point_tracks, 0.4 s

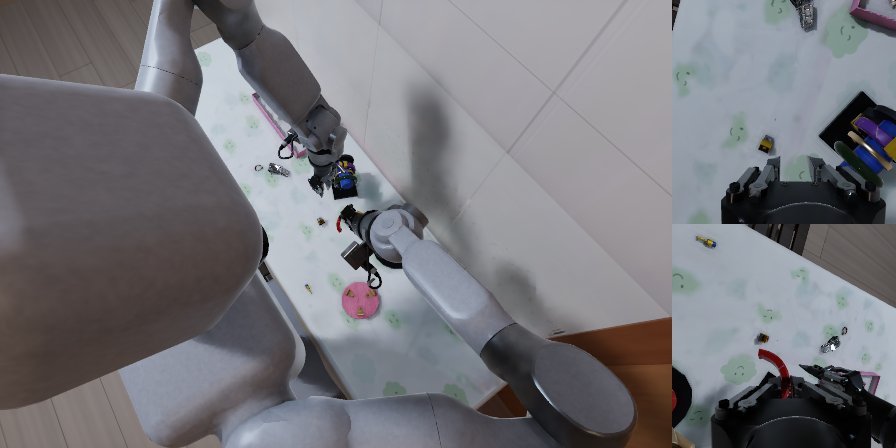R 16 -17 947, -32 -14 94, -67 -67 -33, 9. L -34 -95 1091, 1 40 92, 60 -74 32, 29. Camera 1105, 0 -38 -93
0: (360.0, 223.6, 0.834)
1: (346.0, 221.0, 0.951)
2: (338.5, 213.4, 0.942)
10: (322.8, 170.2, 0.981)
11: (329.5, 186.0, 1.098)
12: (319.4, 197.7, 1.083)

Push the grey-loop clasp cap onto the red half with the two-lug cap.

0: (360.0, 223.6, 0.834)
1: (344.9, 219.8, 0.950)
2: (339.7, 214.6, 0.943)
10: (319.7, 199.0, 1.038)
11: (328.3, 212.1, 1.154)
12: (314.3, 219.3, 1.145)
